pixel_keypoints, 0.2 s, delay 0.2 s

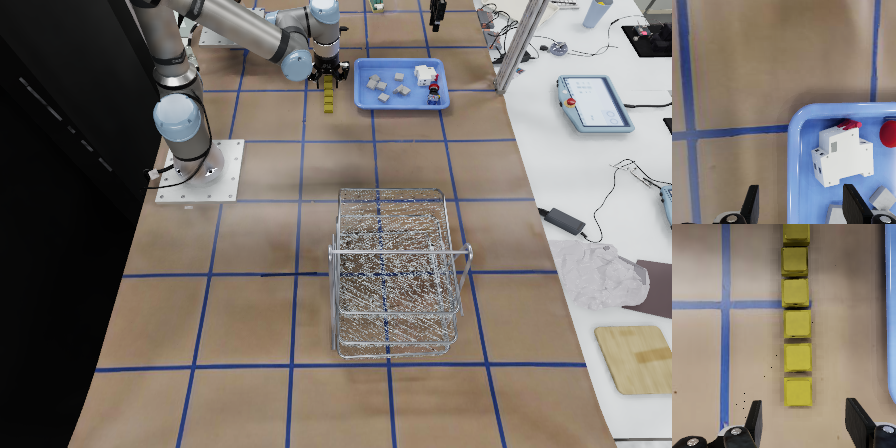R -28 -463 1269, 0 30 95, 100 -1 0, 59. L 350 -704 1362, 0 70 71, -2 71 -70, 59. Camera 988, -1 -49 -87

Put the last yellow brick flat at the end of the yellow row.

R491253499478293499504292499 L604150500599212497596199502
